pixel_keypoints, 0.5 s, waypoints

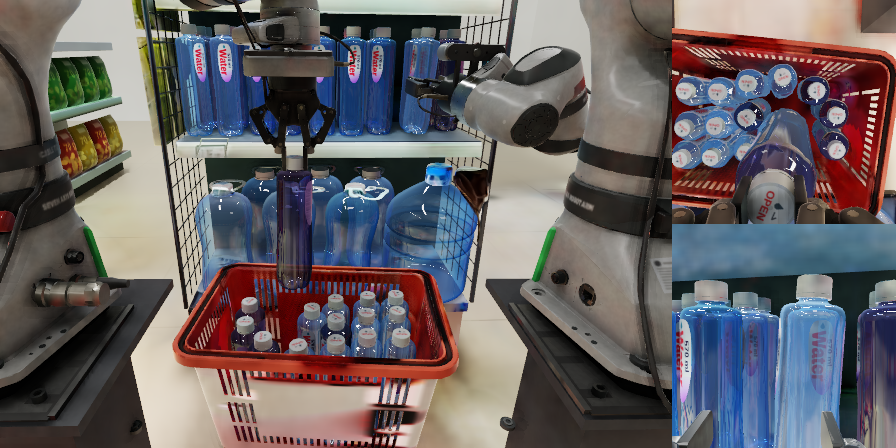R 194 -311 918, -30 -48 83, 95 -10 28, 72. L -68 -101 695, 0 95 32, -100 2 -5, 31. Camera 735, 1 -92 -39

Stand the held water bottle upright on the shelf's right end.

R607331398536315347571309406 L466153563461266572472267569
